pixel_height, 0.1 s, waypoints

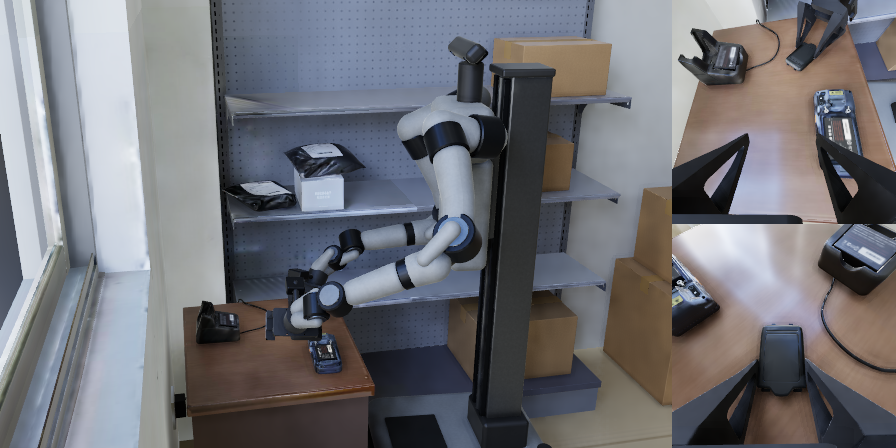R -98 921 1797, -39 71 -59, -83 1 56, 55. L -109 847 1565, -21 71 67, 98 12 18, 80. Camera 935, 0 34 94, 100 0 0

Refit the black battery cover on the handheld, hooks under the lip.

R299317014500499500491 L296340086506500498503
